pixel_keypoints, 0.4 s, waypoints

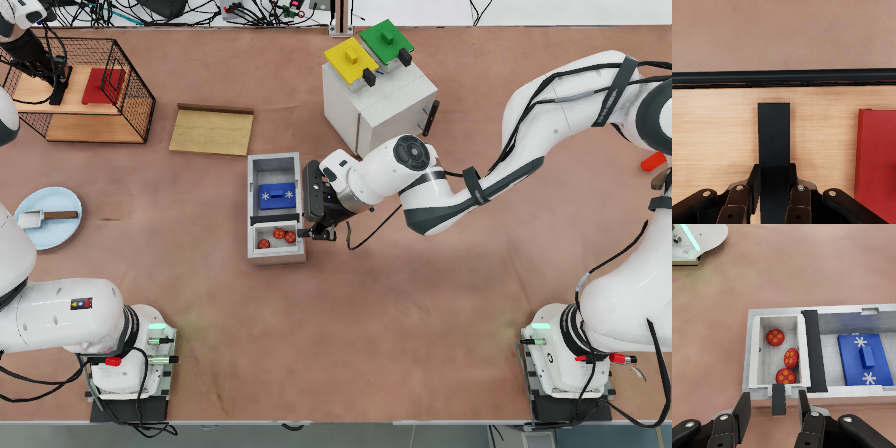R -65 -1 940, -57 33 75, -7 -93 35, 44. L -735 -374 1065, 0 35 94, 100 4 -1, 26. Camera 1044, 0 -34 -94

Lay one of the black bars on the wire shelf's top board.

R501471499474521499472478501 L193238498228290498221289498
